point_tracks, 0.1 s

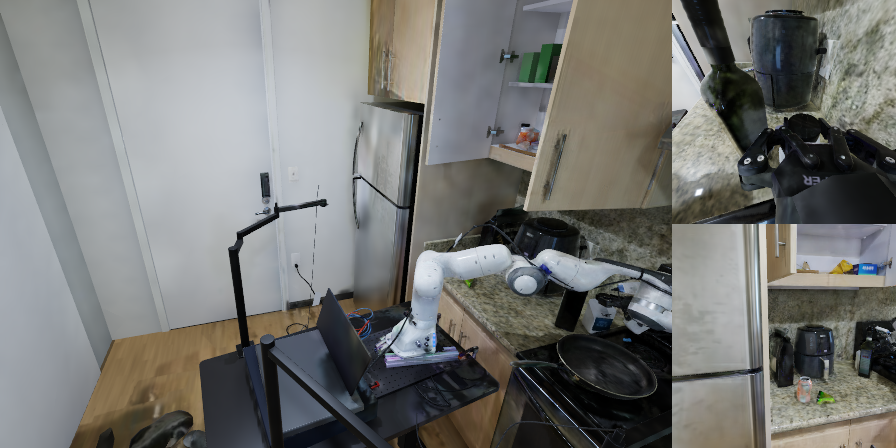R 1111 302 1414, -4 -7 100, 100 -1 4, 55. Camera 1013, 0 -91 -41
0: (631.1, 306.0, 1.295)
1: (596.1, 297.2, 1.413)
2: (613.7, 296.8, 1.416)

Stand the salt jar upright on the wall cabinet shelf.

0: (631.1, 306.0, 1.295)
1: (592.3, 297.3, 1.412)
2: (617.4, 296.8, 1.416)
